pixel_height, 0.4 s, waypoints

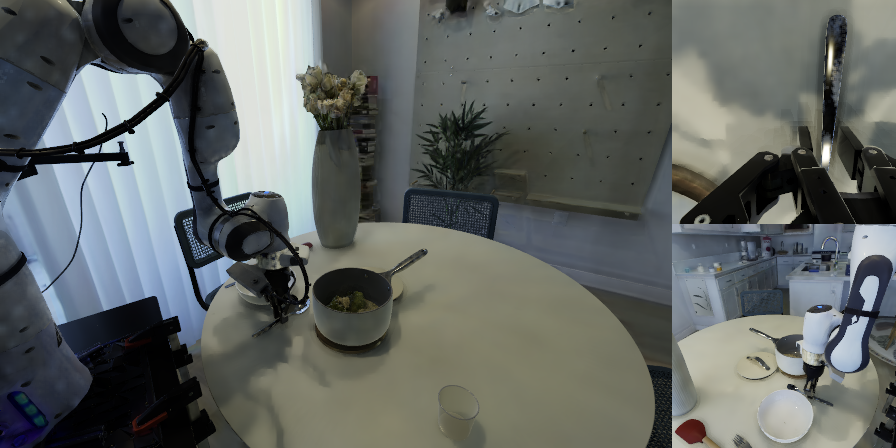R -159 563 704, 0 100 0, -71 0 71, 22. Camera 584, -1 39 92, 100 2 0

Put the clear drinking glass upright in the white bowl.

R278308065500503500501
